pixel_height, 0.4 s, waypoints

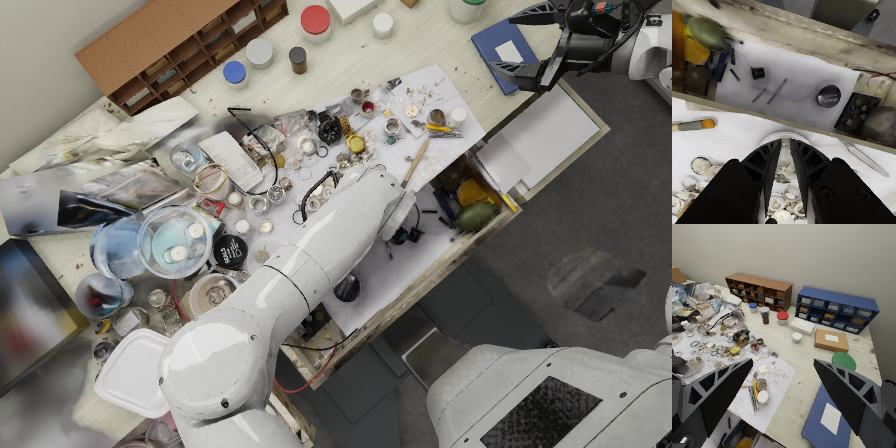R 281 661 373, -73 57 37, 44 -2 90, 80. L 56 880 111, 0 100 0, -56 0 -83, 20. Camera 895, 0 99 12, 100 0 0

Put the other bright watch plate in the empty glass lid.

L364223023500500500491
